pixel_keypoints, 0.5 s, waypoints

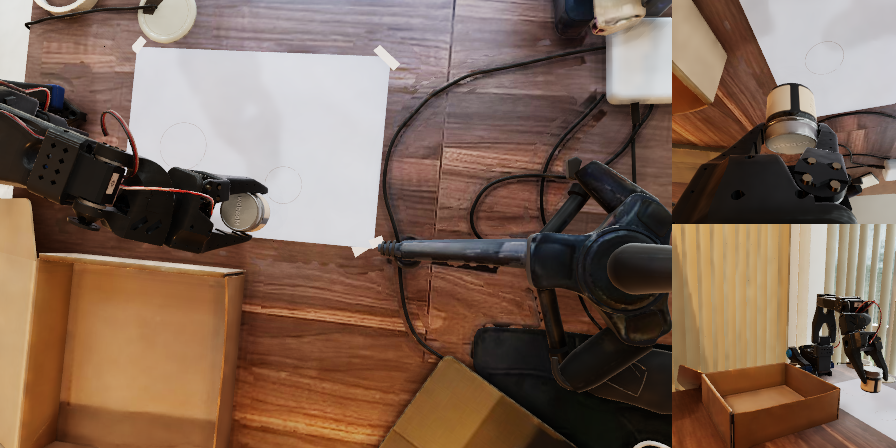R -85 -5 548, 57 21 79, 37 -93 -2, 40. Camera 619, -15 -4 -99

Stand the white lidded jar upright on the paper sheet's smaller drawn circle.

R335405574428463560433435562
